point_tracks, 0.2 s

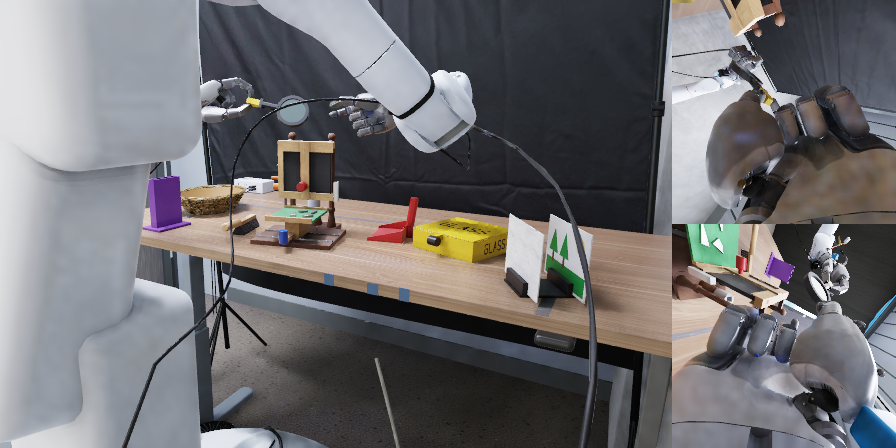R -7 -271 1223, -98 16 -8, 4 -24 -97, 41, tips -49 -141 237, -46 -189 236, -20 -146 137, 1 -147 132, 19 -153 122. L -205 -293 1222, 96 21 16, 17 -96 24, 12, tips -30 159 229, -31 179 230, -8 146 136, 12 148 131, 31 154 121. Camera 336, 1 -97 -23
0: (381.9, 104.1, 1.232)
1: (332.8, 117.0, 1.252)
2: (333.7, 105.4, 1.193)
3: (-0.049, -0.141, 0.237)
4: (-0.046, -0.189, 0.236)
5: (-0.020, -0.146, 0.137)
6: (0.001, -0.147, 0.132)
7: (0.019, -0.153, 0.122)
10: (200.3, 89.3, 1.202)
11: (252.0, 96.1, 1.226)
12: (249.2, 107.9, 1.218)
13: (-0.030, 0.159, 0.229)
14: (-0.031, 0.179, 0.230)
15: (-0.008, 0.146, 0.136)
16: (0.012, 0.148, 0.131)
17: (0.031, 0.154, 0.121)

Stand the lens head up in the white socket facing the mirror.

0: (379.1, 105.5, 1.233)
1: (329.8, 117.4, 1.250)
2: (331.0, 106.1, 1.192)
3: (-0.049, -0.140, 0.237)
4: (-0.046, -0.188, 0.236)
10: (201.9, 89.1, 1.201)
11: (253.1, 97.9, 1.223)
12: (251.4, 105.4, 1.218)
14: (-0.030, 0.179, 0.230)
